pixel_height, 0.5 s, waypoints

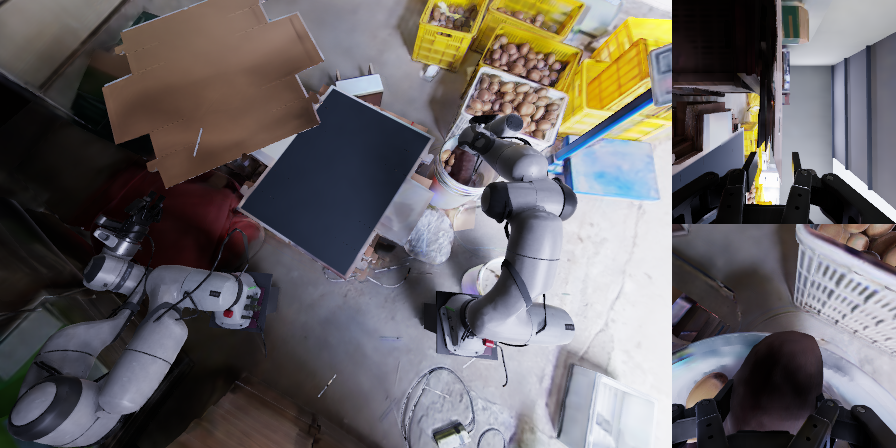R 615 1151 718, -1 94 33, 100 0 4, 76. L -683 843 344, 44 -2 90, 0 -100 -3, 40. Camera 1466, -4 96 27, 100 4 0

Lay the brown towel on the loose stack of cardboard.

R468145314502502500437 L157197623500499500499
